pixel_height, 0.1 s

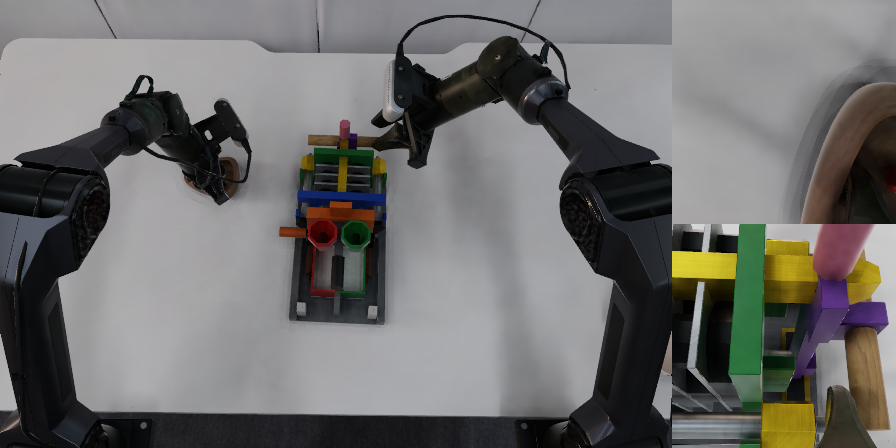R 70 724 454, -67 74 3, 5 0 100, 34. L -209 840 436, 15 98 9, 53 -1 -85, 22. Camera 858, 0 92 38, 100 0 0

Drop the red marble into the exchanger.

R381133134500500500499 L217177019501503500499
